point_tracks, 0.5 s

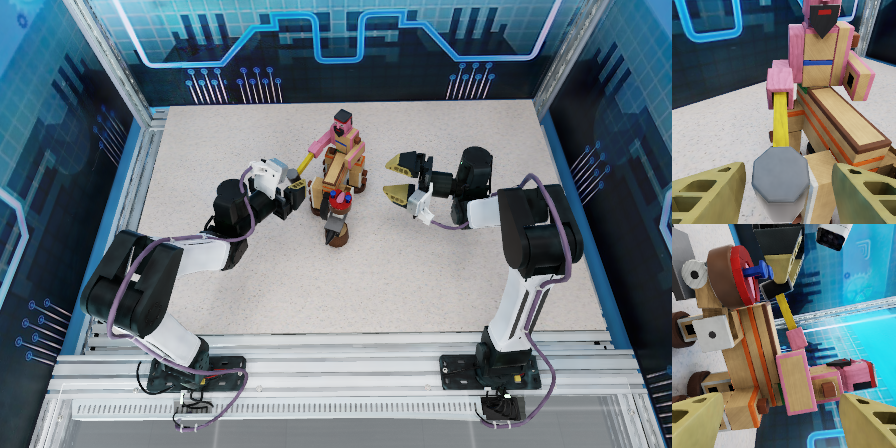R 119 -102 940, -98 -14 13, 0 -67 -74, 64. L -96 -103 946, 60 -60 52, 79 51 -33, 47. Camera 933, -2 -49 -87
0: (444.1, 185.3, 0.925)
1: (387.7, 192.1, 0.972)
2: (391.2, 163.6, 0.909)
10: (255.5, 209.0, 0.883)
11: (304.8, 185.0, 0.935)
12: (281.8, 170.7, 0.957)

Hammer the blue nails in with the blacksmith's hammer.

10: (256.8, 208.0, 0.885)
11: (305.2, 182.9, 0.937)
12: (281.6, 168.7, 0.958)
